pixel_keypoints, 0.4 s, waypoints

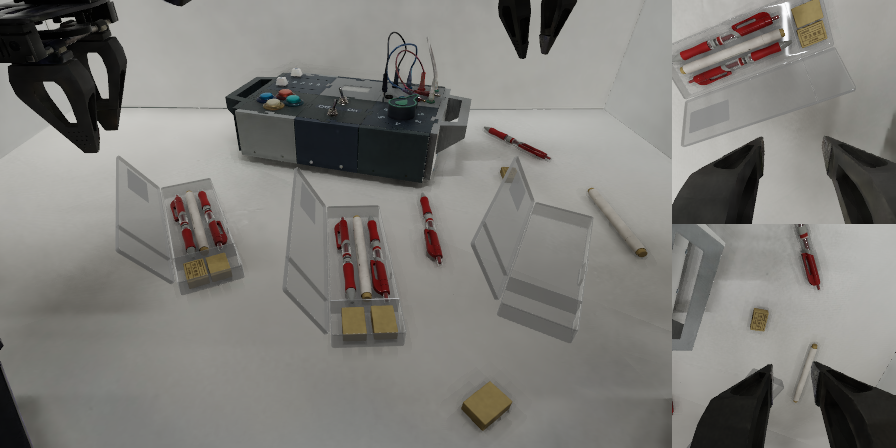R 273 -245 553, 20 85 48, 97 -23 -1, 27. L -221 -94 364, 0 80 60, 4 60 -80, 40. Camera 312, 0 -81 -59

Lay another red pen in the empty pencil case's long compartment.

R706218706675336691697328718 L200126500245365506272330496
